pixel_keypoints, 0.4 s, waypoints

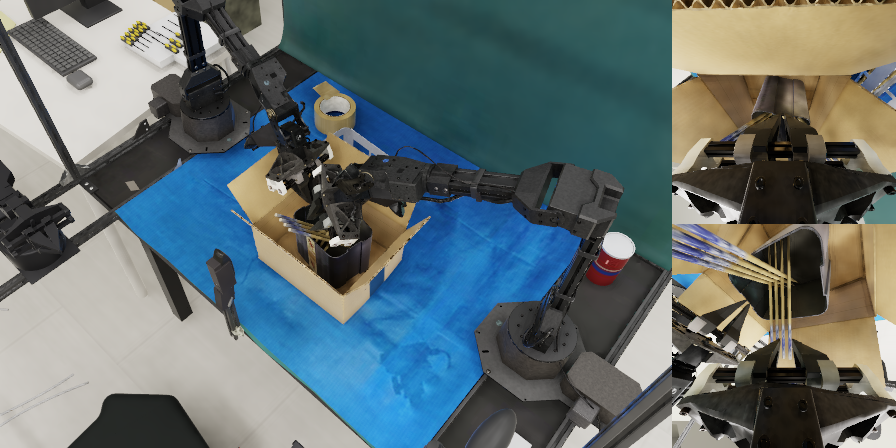R -40 -4 1117, -49 40 77, 23 92 -33, 15. L -56 -56 1222, 22 78 59, 65 -56 50, 0. Camera 1074, 0 -61 -79

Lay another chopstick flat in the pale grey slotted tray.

R503477523470502522474530521 L460390503477458504471465504
